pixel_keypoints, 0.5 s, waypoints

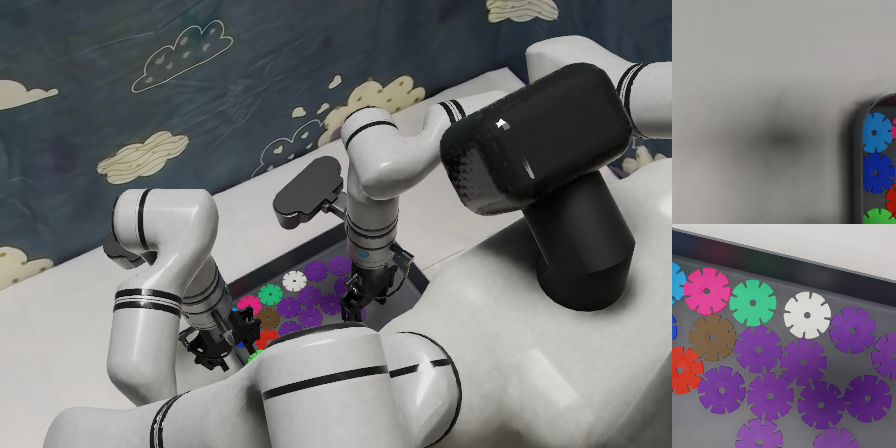R 41 109 1128, 0 57 82, 65 -62 43, 43. L -126 159 1062, 11 50 86, 83 -52 19, 31. Camera 1019, 0 -57 -82

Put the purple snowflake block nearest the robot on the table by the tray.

R520554514502652511534601513 L381644519420686517388716518
